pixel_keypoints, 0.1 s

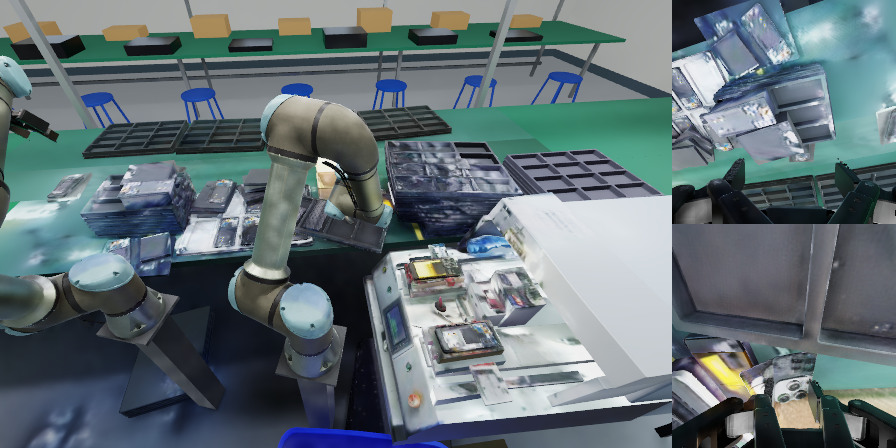R 142 -103 1266, 35 25 90, -92 -6 38, 36. L -814 -242 824, 9 31 95, -98 -12 14, 88. Camera 1566, -1 -73 -69

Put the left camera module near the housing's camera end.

R526447492535462498532463487 L158327500
